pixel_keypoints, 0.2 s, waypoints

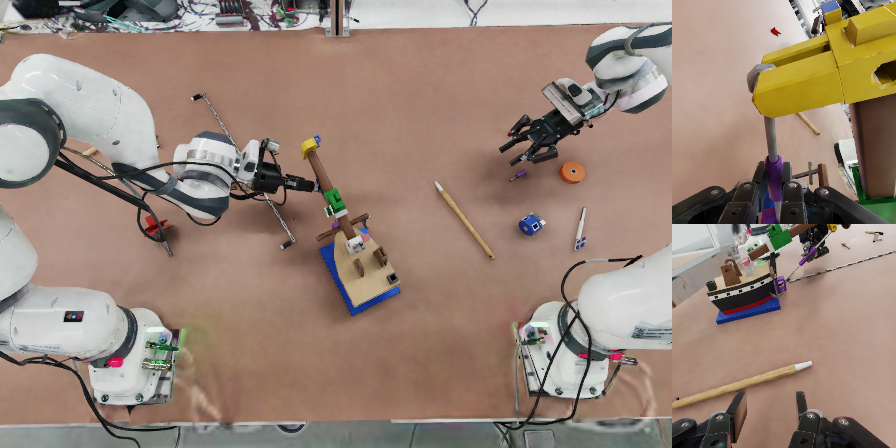R 448 -178 1031, -77 53 35, -33 -81 49, 42. L -38 -90 1022, 94 15 31, 29 16 -94, 13. Camera 1042, -1 -34 -94

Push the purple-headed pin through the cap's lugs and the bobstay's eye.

R726350517689405521677383515 L440435501486448506485447494
